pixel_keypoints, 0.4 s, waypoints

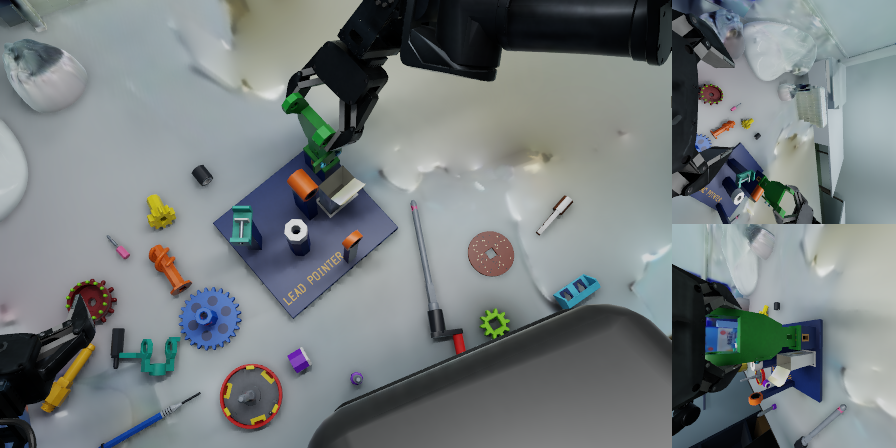R -34 -135 763, -53 63 56, 66 73 -19, 78. L -339 84 622, -9 -64 77, 99 -10 4, 107. Camera 907, 0 -25 -97

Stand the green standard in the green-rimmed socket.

R524259515461334511494388517
